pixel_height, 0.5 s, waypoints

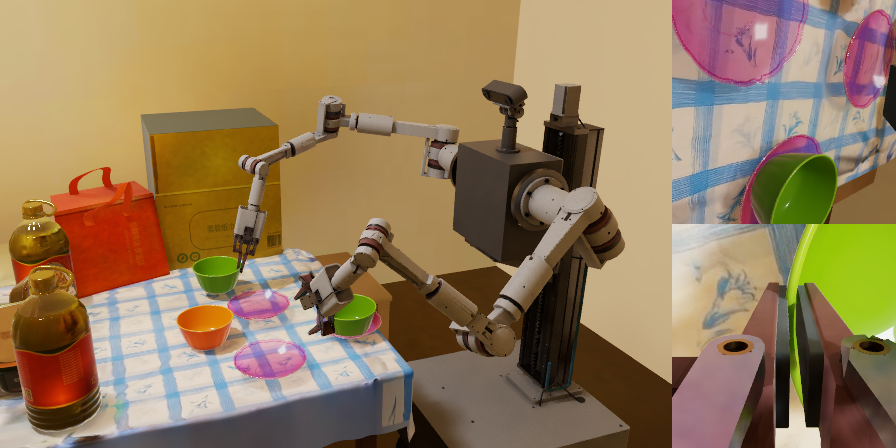R -298 816 1842, -25 96 -11, -96 -25 -9, 4. L -70 698 1306, -40 70 59, -38 -71 59, 78. Base. Camera 905, 0 34 94, 100 0 0

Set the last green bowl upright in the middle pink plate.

R240255130500500500496 L305315207500500500500 B500500500
